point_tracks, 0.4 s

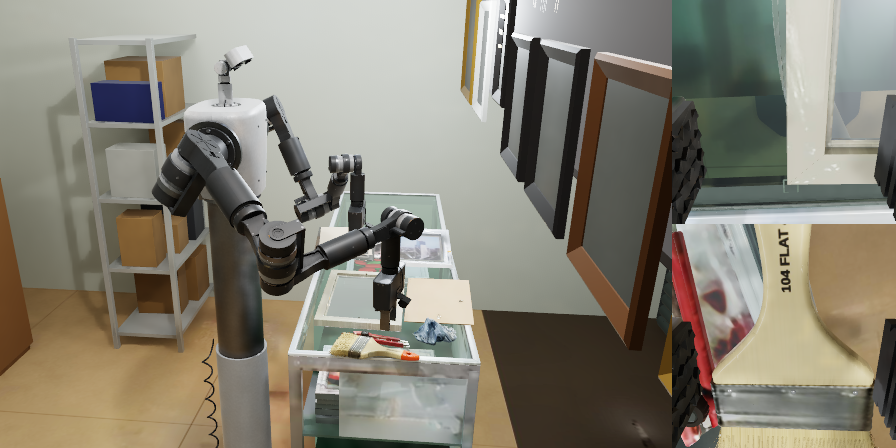R 136 251 1546, 0 94 34, -38 31 -87, 49. L 70 69 2014, 0 94 35, -14 34 -93, 46. Camera 877, 0 -94 -34
0: (389.6, 278.6, 1.505)
1: (392.1, 314.7, 1.576)
2: (384.1, 326.7, 1.516)
10: (357.1, 210.8, 1.973)
11: (355.6, 248.0, 1.984)
12: (357.7, 240.8, 2.045)

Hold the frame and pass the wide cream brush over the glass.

done
